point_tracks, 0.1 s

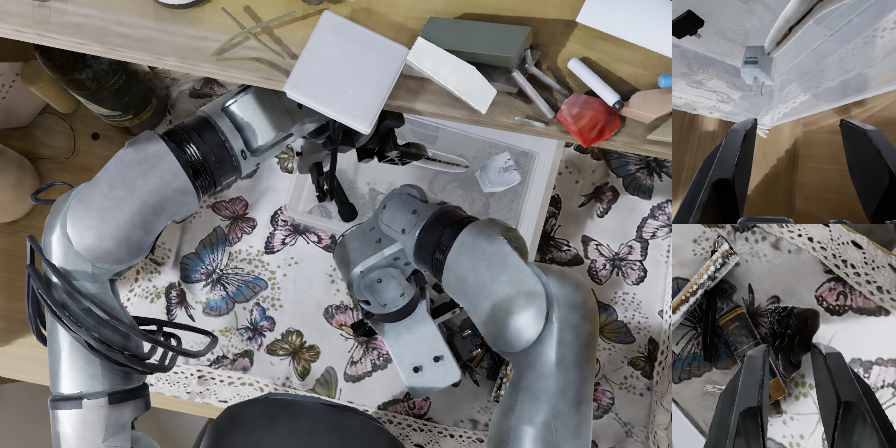R 92 131 768, 37 58 73, -89 45 9, 21. L 80 -97 747, 67 2 74, -22 -95 23, 49. Camera 832, 0 -15 -99
0: (389.2, 291.5, 0.681)
1: (444.2, 342.6, 0.766)
2: (408.2, 360.2, 0.770)
10: (335.7, 111.1, 0.658)
11: (408.1, 95.5, 0.755)
12: (425.1, 158.9, 0.739)

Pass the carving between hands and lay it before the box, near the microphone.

0: (419.3, 263.4, 0.671)
1: (441.0, 338.0, 0.756)
2: (421.1, 339.0, 0.759)
10: (335.7, 111.2, 0.658)
11: (408.1, 95.6, 0.755)
12: (425.2, 158.8, 0.739)
